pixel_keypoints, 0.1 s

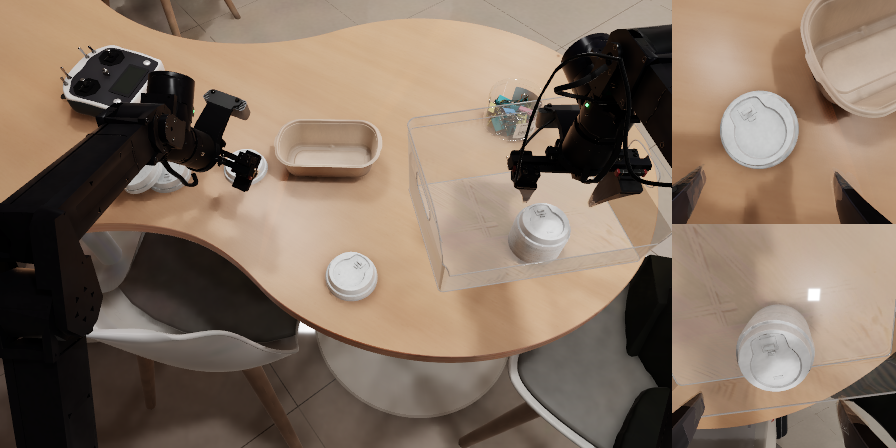R 312 -37 697, 5 52 85, 100 4 -8, 87. L -177 -101 850, 31 8 95, 87 38 -32, 87. Camera 699, -5 -56 -83

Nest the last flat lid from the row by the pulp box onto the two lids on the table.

R755375500681459500764463500 L352384504421423501369389504
